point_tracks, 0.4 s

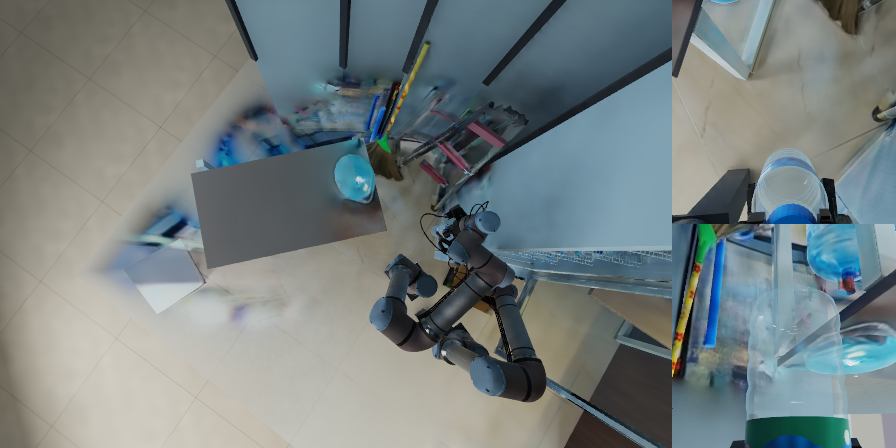R 504 28 1263, -52 -73 44, -83 56 -6, 53. L 505 24 1188, 1 10 99, 86 -51 5, 30. Camera 1488, 0 -10 -99
0: (461.1, 249.6, 1.211)
1: (448.8, 225.6, 1.265)
2: (436.4, 234.2, 1.261)
10: (462.1, 226.8, 1.068)
11: (454.3, 226.5, 1.189)
12: (444.8, 232.2, 1.186)

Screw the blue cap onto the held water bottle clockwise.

0: (460.9, 249.6, 1.211)
1: (445.3, 228.0, 1.264)
2: (439.6, 232.0, 1.262)
10: (462.4, 226.2, 1.063)
11: (451.7, 227.6, 1.183)
12: (447.9, 230.0, 1.182)
